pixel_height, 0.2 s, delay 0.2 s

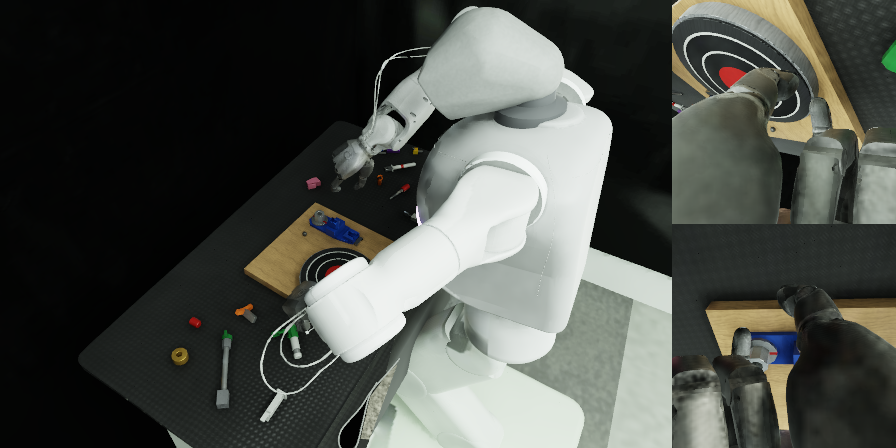R 46 981 1121, -4 97 26, 99 1 11, 39, tips -45 -73 198, -41 -118 197, -21 -77 97, -3 -80 91, 17 -87 79. L -31 991 700, 17 94 30, -94 7 33, 19, tips -42 87 193, -41 112 193, -20 80 100, 0 82 92, 19 85 84. Camera 1086, 1 71 70, 100 -1 0

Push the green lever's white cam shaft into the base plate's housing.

R348186105500501500503i500501500 L300329091507459485499t500499500i500500500
